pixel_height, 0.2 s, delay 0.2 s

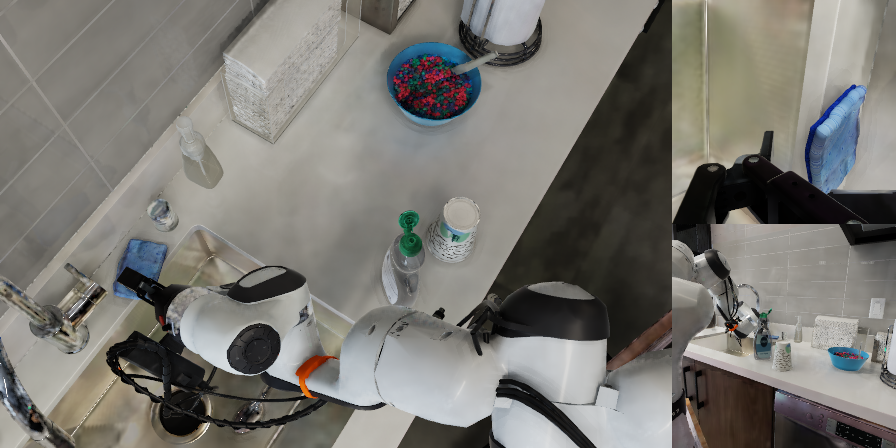R -318 1037 319, -64 65 42, -59 -76 27, 88. Camera 1062, 0 92 39, 100 0 0

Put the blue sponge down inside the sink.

R143290020500500500500
